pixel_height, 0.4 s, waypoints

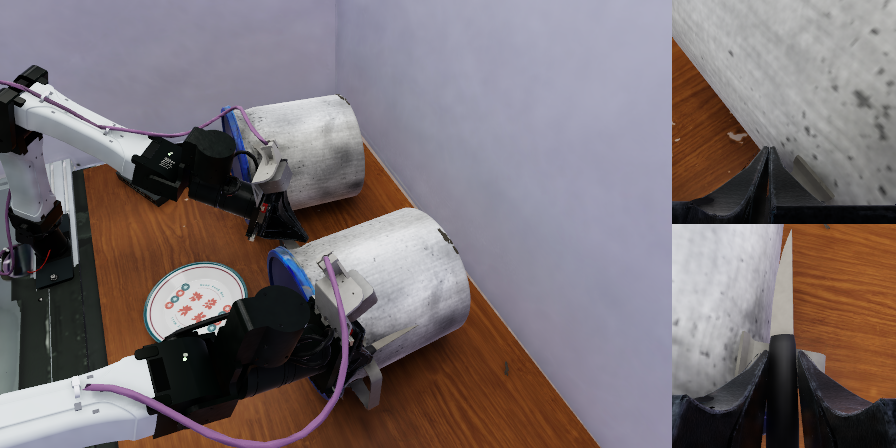R 35 572 273, 78 42 46, 55 -13 -82, 17. L -58 602 501, 93 32 -18, -19 1 -98, 0. Camera 786, 0 75 66, 100 0 0

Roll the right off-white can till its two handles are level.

R361356200499504504483 L299229193498501495500
